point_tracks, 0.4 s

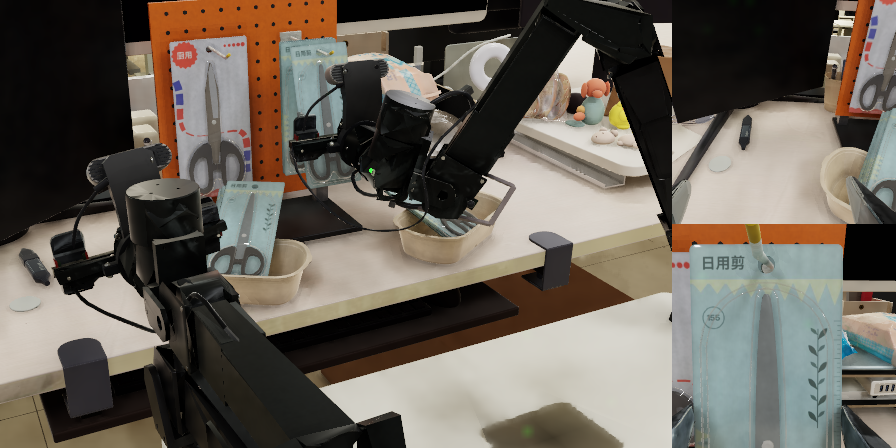R -9 -144 1137, -41 -48 78, 91 -17 37, 79. L -221 5 895, -45 -29 84, 88 -27 39, 89. Camera 517, 0 -92 -40
0: (369.0, 153.0, 1.044)
1: (294.8, 120.0, 1.118)
2: (363.3, 111.1, 1.156)
10: (156.5, 266.1, 0.794)
11: (174.6, 214.7, 0.916)
12: (72.3, 242.7, 0.874)

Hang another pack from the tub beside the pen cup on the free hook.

0: (361.2, 152.6, 1.063)
1: (292.3, 116.6, 1.137)
2: (352.3, 108.6, 1.170)
10: (156.5, 266.0, 0.794)
11: (174.6, 214.6, 0.916)
12: (72.2, 242.5, 0.874)
